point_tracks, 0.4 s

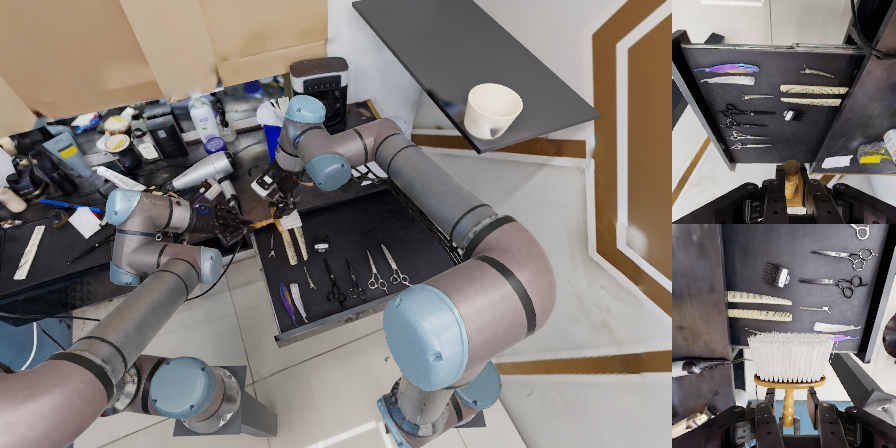R -157 -37 946, -33 62 72, 37 78 -50, 35. L -230 6 961, 69 13 71, -37 -78 50, 16. Camera 1035, 1 -54 -84
0: (286.1, 176.8, 0.860)
1: (272.4, 201.7, 0.960)
2: (278.5, 218.0, 0.932)
10: (205.4, 219.8, 0.876)
11: (246.8, 220.9, 0.970)
12: (250.2, 231.7, 0.952)

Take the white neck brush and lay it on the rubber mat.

0: (286.1, 176.4, 0.858)
1: (272.3, 201.3, 0.958)
2: (278.5, 217.6, 0.931)
10: (204.1, 218.2, 0.877)
11: (246.0, 221.6, 0.969)
12: (248.0, 227.6, 0.959)
